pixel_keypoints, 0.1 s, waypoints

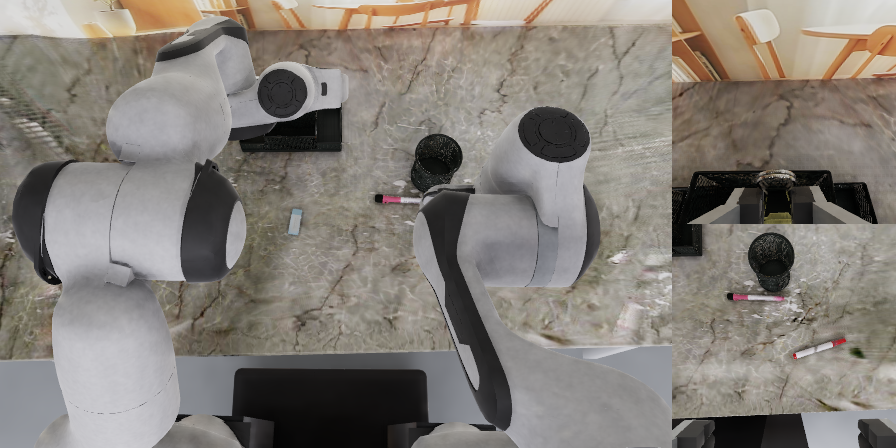R 213 1 862, 0 32 95, 100 1 0, 78. L -78 -259 1141, 0 -26 97, 100 0 0, 14. Camera 1126, 0 -32 -95

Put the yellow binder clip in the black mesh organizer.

L455312531467304528453305527
